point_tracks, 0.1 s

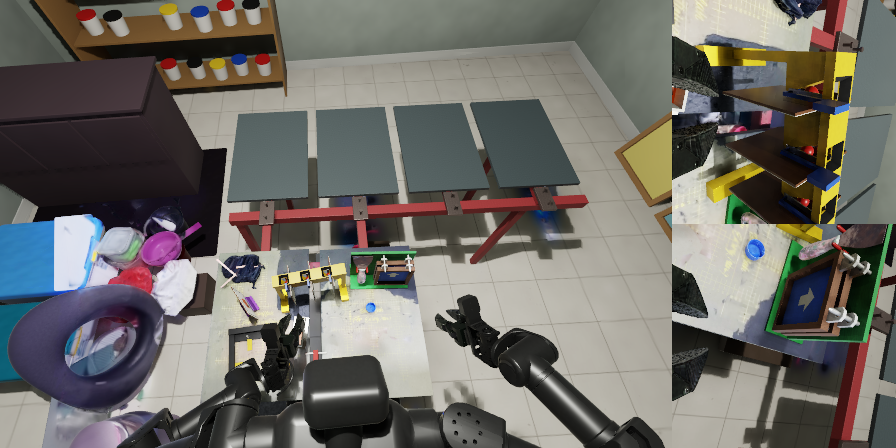R 361 304 1102, -18 -8 98, 94 -30 14, 30. L -150 334 1185, 13 -43 89, 97 -11 -20, 26. Camera 1351, -2 -48 -88
0: (463.6, 328.6, 0.984)
1: (437.1, 317.0, 1.098)
2: (450.3, 312.0, 1.106)
10: (285.4, 341.5, 1.077)
11: (300.4, 316.3, 1.180)
12: (288.3, 317.0, 1.189)

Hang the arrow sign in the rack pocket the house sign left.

0: (463.6, 328.6, 0.984)
1: (437.0, 317.0, 1.099)
2: (450.2, 312.0, 1.106)
10: (271.6, 333.8, 1.071)
11: (289.1, 314.5, 1.181)
12: (276.8, 313.7, 1.188)
